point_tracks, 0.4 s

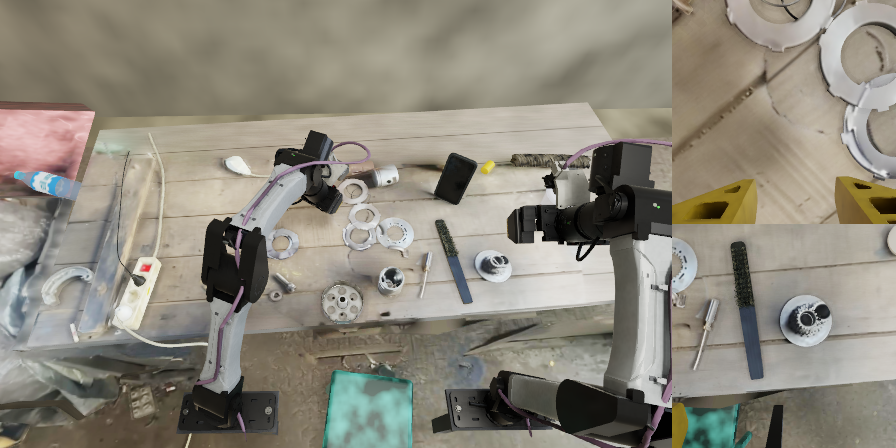R 384 8 682, 1 9 100, 100 -1 -1, 94. L -25 -59 968, 24 23 94, 83 46 -32, 34. Camera 898, -1 -53 -85
0: (587.3, 222.4, 0.562)
1: (512.7, 228.7, 0.682)
2: (574.9, 227.9, 0.681)
10: (312.9, 186.5, 0.854)
11: (335.1, 206.1, 0.959)
12: (318.2, 196.9, 0.976)

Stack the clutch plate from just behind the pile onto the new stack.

0: (587.3, 222.4, 0.562)
1: (512.7, 228.6, 0.682)
2: (574.9, 227.8, 0.681)
10: (336.1, 183.1, 0.864)
11: (352.9, 199.7, 0.974)
12: (333.5, 193.3, 0.986)
